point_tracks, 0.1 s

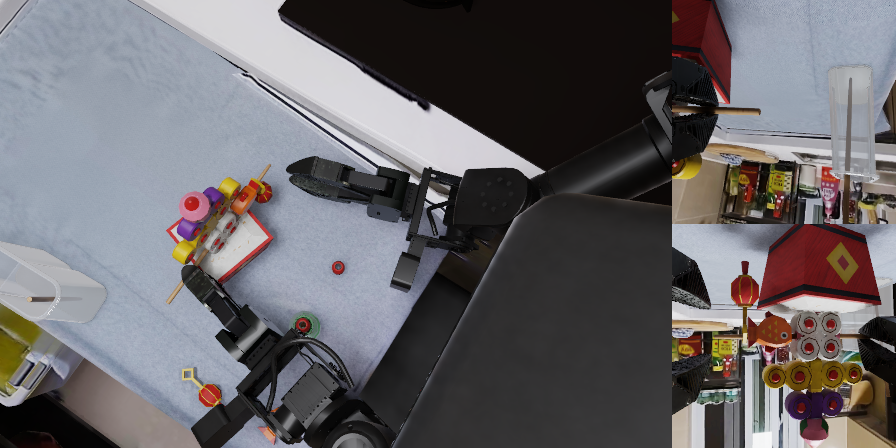R -62 -74 846, -97 -24 8, -2 -23 -97, 42. L -199 64 811, -67 -57 48, -29 -39 -87, 5. Camera 926, 0 -22 -97
0: (374.1, 192.2, 0.836)
1: (294.8, 179.0, 0.876)
2: (290.8, 165.1, 0.815)
10: (243.3, 327.6, 0.754)
11: (186.8, 267.8, 0.800)
12: (195.9, 273.7, 0.822)

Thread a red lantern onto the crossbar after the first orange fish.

0: (369.7, 190.4, 0.833)
1: (289.4, 175.6, 0.863)
2: (286.4, 166.2, 0.822)
10: (243.4, 327.6, 0.754)
11: (187.8, 268.4, 0.803)
12: (195.1, 273.1, 0.820)
